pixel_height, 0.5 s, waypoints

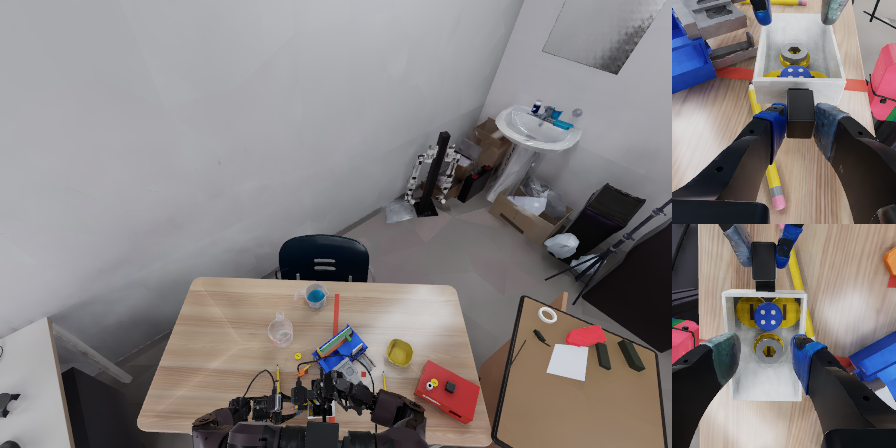R -55 1136 237, -30 95 -3, -10 0 100, 31. L -105 1171 230, 96 25 8, 8 0 -100, 16. Camera 1238, 1 74 67, 100 -1 0

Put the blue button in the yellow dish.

R314406070500499501500 L301408067500499500484
